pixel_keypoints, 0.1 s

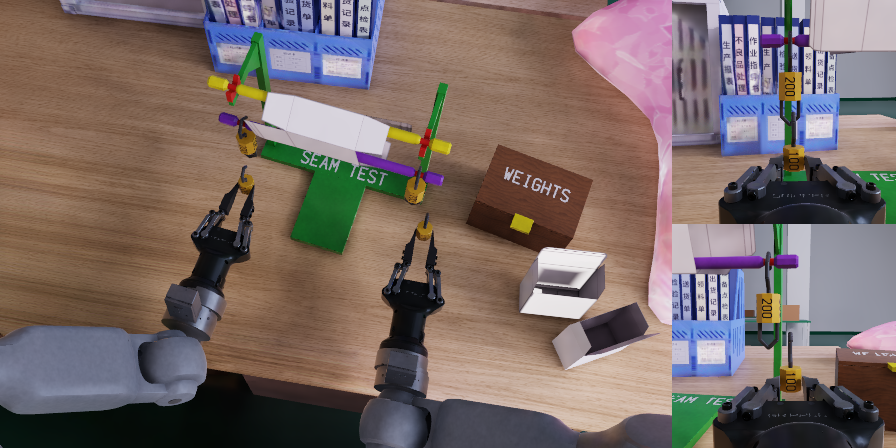R 134 18 1153, 20 -90 39, 98 18 -9, 23. L -144 -55 1185, 30 -86 42, 96 27 -12, 23. Camera 1163, 0 -39 -92

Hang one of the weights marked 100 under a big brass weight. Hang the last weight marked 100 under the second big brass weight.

R572624506578511502598517503 L380545506417448501399439500
